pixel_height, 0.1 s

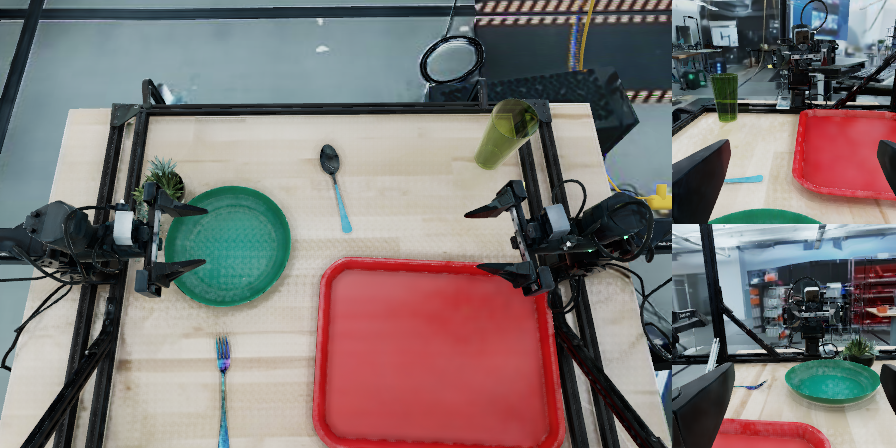R 222 635 199, -99 -13 -10, -10 6 99, 80. L -217 661 213, 100 -3 6, 6 0 -100, 80. Camera 859, 0 94 33, 100 0 0

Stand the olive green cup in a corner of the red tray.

R478239223499501499500
